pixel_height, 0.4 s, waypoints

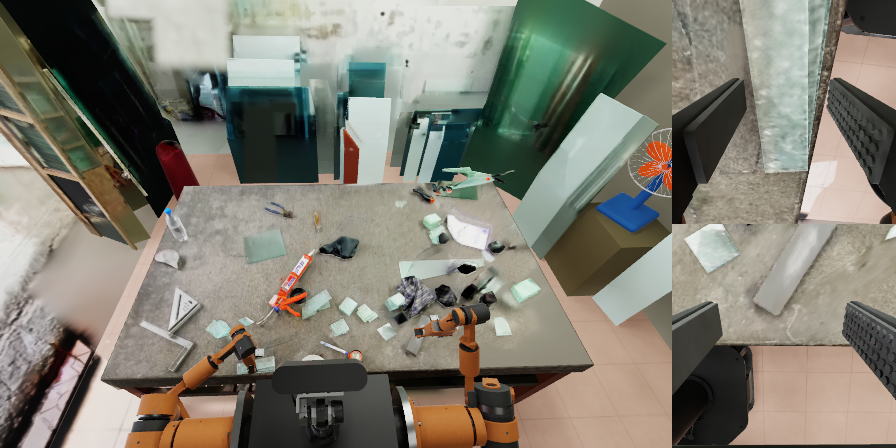R 364 1204 496, -2 97 23, 100 1 4, 73. L -333 1368 444, 0 100 0, 14 0 -99, 52. Camera 1408, 0 74 67, 100 0 0

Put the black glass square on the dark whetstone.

R428336204 L255363046500500500484
